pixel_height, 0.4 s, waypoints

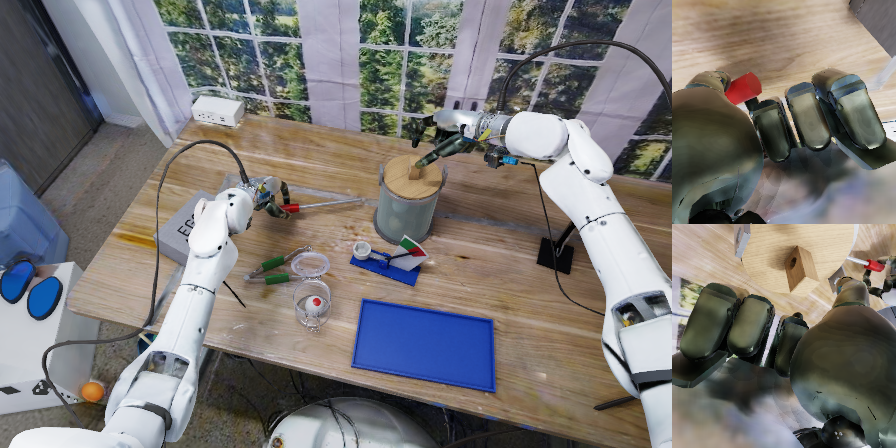R 178 649 666, -50 87 -3, -2 -4 -100, 52, tips -37 -136 243, -35 -200 244, -13 -141 144, 13 -141 142, 25 -150 134. L -121 851 679, 30 95 6, -24 2 97, 18, tips -34 152 235, -35 184 235, -10 148 141, 10 148 135, 28 157 124. Camera 895, 0 80 60, 100 0 0

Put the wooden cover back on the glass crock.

R415125336470500525504t500500500i500501500r500500500l500500500 L280183144501519497482t500500500i500500500
